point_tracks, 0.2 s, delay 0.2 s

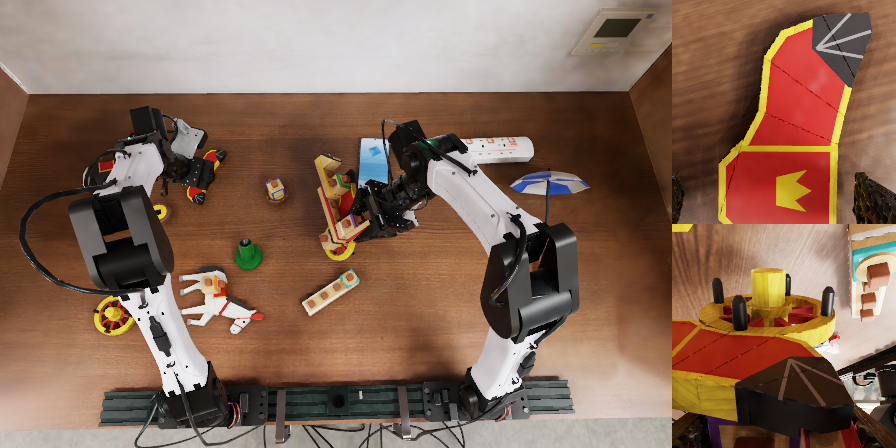R 40 6 790, -66 49 57, 29 87 -41, 47. L -335 -122 964, 10 1 99, 96 26 -10, 80. Camera 860, 1 -39 -92
0: (402.0, 194.8, 0.721)
1: (350.9, 212.5, 0.803)
2: (361.5, 242.2, 0.776)
10: (170.8, 165.3, 0.844)
11: (215.8, 178.4, 0.959)
12: (177.3, 168.1, 0.969)

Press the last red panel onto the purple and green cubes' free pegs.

0: (401.9, 194.7, 0.721)
1: (354.4, 222.4, 0.794)
2: (357.8, 231.8, 0.785)
10: (173.8, 164.6, 0.846)
11: (218.5, 177.9, 0.960)
12: (180.2, 166.9, 0.971)
